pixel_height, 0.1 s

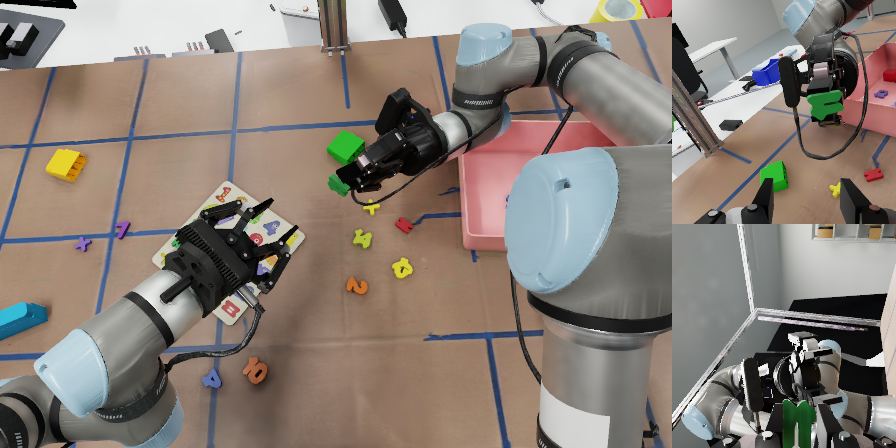R -25 551 315, -82 -26 -52, -27 96 -6, 24. L -116 558 260, 56 39 73, 66 32 -68, 48. Camera 808, -6 91 41, 100 6 0

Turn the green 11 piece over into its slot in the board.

R343180257500500500476 L318207273504494469501
